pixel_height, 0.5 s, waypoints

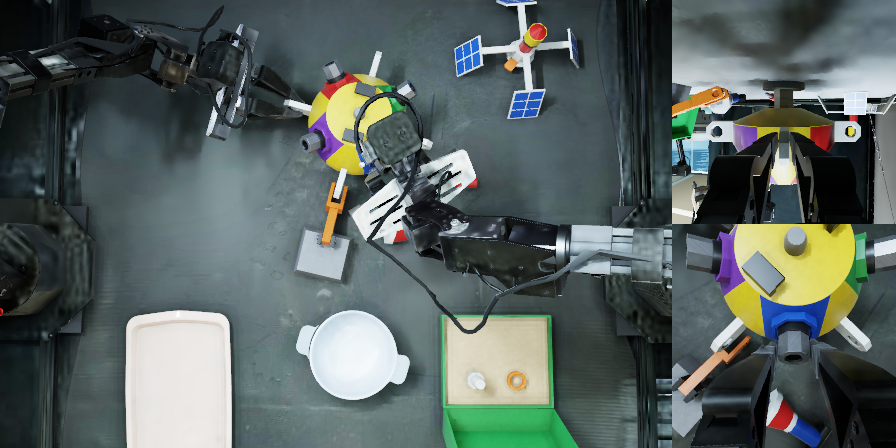R 56 796 134, -28 81 51, 87 -1 49, 23. L -67 843 228, 91 31 -27, 28 0 96, 8. Camera 907, -1 100 8, 100 1 0

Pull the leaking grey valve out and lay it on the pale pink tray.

R401189130500500500477 L296108063500500500492
